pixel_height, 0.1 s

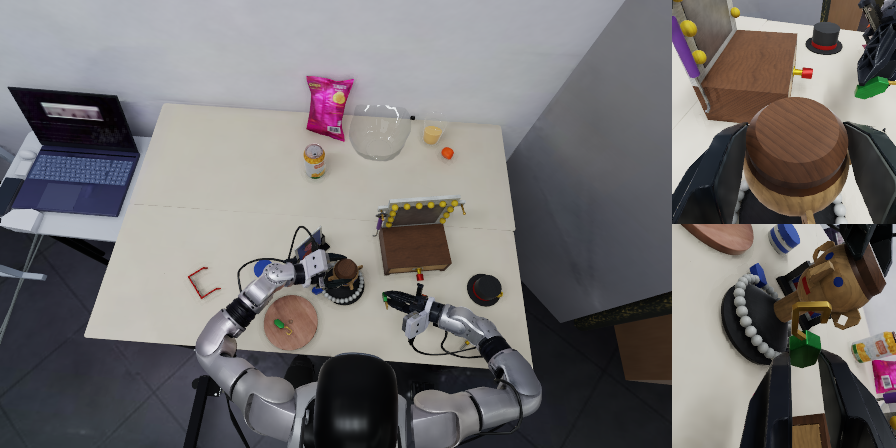R 142 888 191, -88 32 37, 0 -76 65, 15. L 33 850 253, 94 28 18, 19 -2 -98, 54. Camera 1001, 1 92 40, 100 -1 0

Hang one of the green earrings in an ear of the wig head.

R389297113500500500485 L345270157502524498460
